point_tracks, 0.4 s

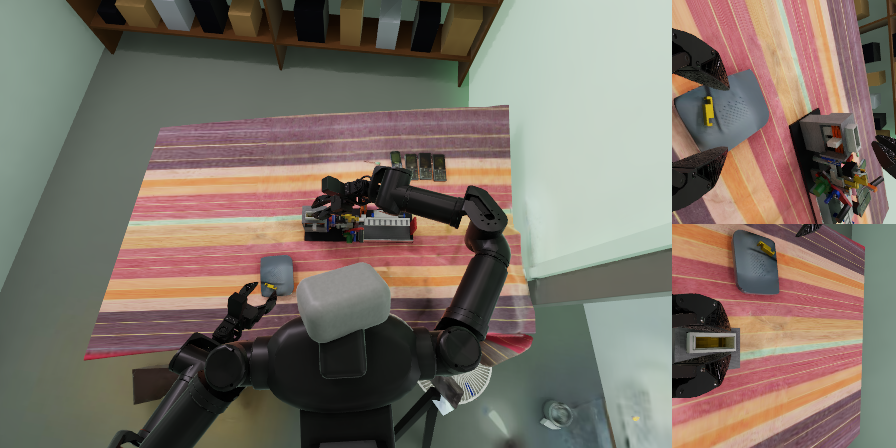R -78 -47 1149, -70 21 68, 1 -95 31, 23. L -246 224 1143, 33 -46 82, 91 38 -15, 65. Camera 1286, -2 -30 -96
0: (337.8, 202.1, 1.067)
1: (313.7, 216.5, 1.142)
2: (314.1, 205.1, 1.155)
10: (247.0, 310.9, 1.044)
11: (276.7, 292.7, 1.137)
12: (255.5, 282.7, 1.150)

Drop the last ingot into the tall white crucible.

0: (337.9, 202.1, 1.067)
1: (313.8, 216.5, 1.142)
2: (314.2, 205.1, 1.155)
10: (246.2, 313.1, 1.032)
11: (275.1, 296.3, 1.132)
12: (253.0, 286.8, 1.144)
